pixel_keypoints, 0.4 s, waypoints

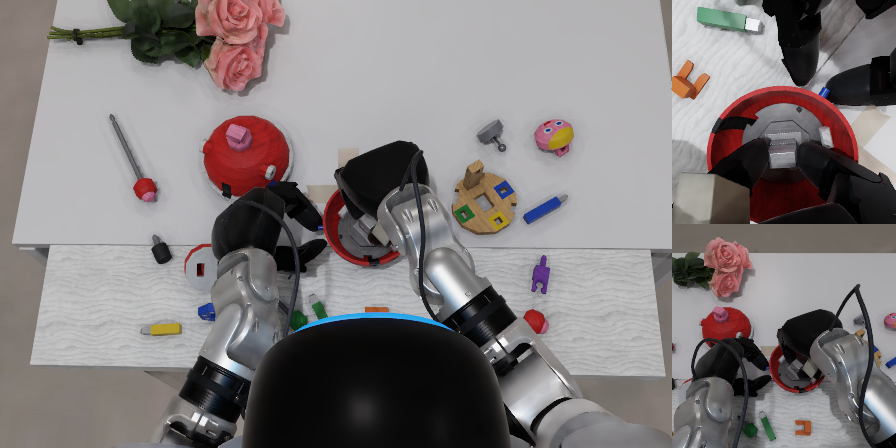R 37 -2 859, -7 46 88, -59 -73 34, 19, tips -8 64 126, -12 91 123, -48 36 55. L -23 13 862, 75 12 65, -17 -91 37, 11, tips 16 76 121, 16 93 126, 51 47 52. Camera 845, -6 -35 -93

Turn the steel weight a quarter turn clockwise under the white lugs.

R548421495536508502529485495t500500500i500500500 L393509496478501498485544497i500500500
